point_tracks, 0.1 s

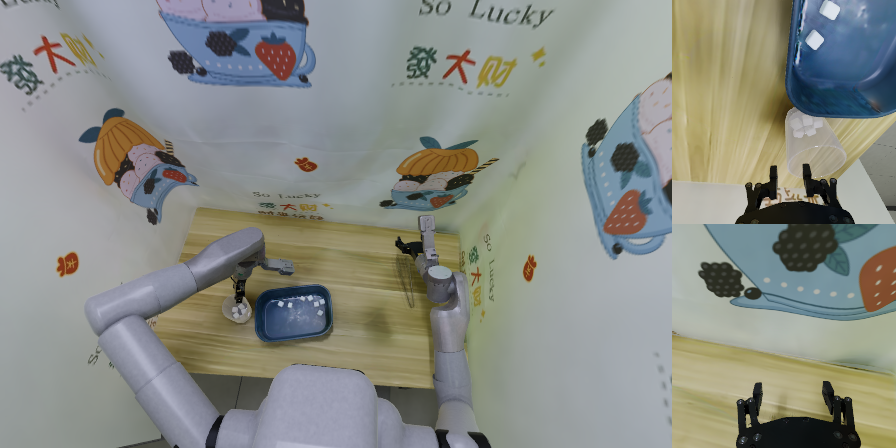R 246 51 1142, -9 -43 90, 99 -10 6, 70. L -308 208 1087, -31 56 77, 26 83 -50, 30. Camera 1181, 0 -46 -89
0: (422.8, 258.7, 1.034)
1: (397.7, 240.9, 1.139)
2: (424.7, 238.2, 1.144)
10: (241.2, 273.5, 0.994)
11: (238.1, 298.3, 1.074)
12: (236.2, 283.4, 1.099)

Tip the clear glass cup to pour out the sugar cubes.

10: (241.8, 273.3, 0.997)
11: (237.2, 298.3, 1.074)
12: (235.4, 283.6, 1.099)
